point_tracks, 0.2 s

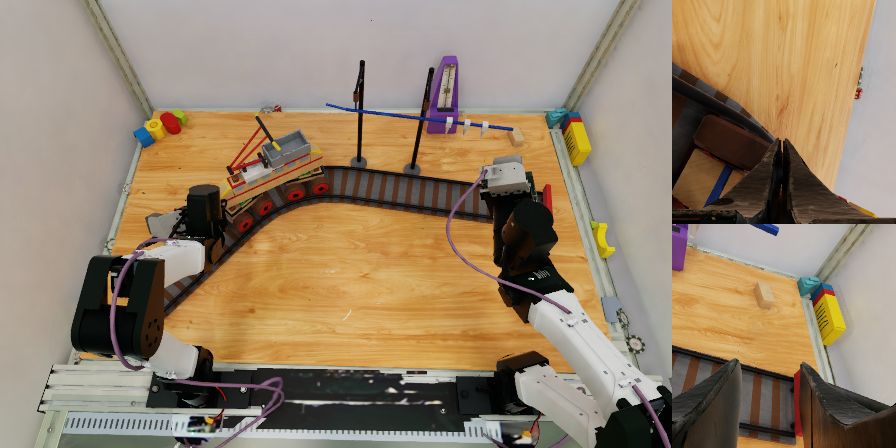R 332 -84 857, 17 -84 51, 88 -10 -47, 31. L -284 -45 1055, -38 -36 85, -9 -90 -42, 0. Camera 953, -2 -51 -86
0: (514.6, 233.9, 0.796)
1: (498.9, 181.1, 0.869)
2: (527.7, 177.1, 0.845)
10: (221.8, 223.1, 0.953)
11: (212.0, 200.4, 1.051)
12: (213.7, 208.4, 1.059)

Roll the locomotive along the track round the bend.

0: (514.7, 233.9, 0.796)
1: (499.2, 181.1, 0.868)
2: (527.5, 177.2, 0.845)
10: (231.8, 206.7, 0.957)
11: (226.8, 181.8, 1.056)
12: (227.9, 189.8, 1.065)
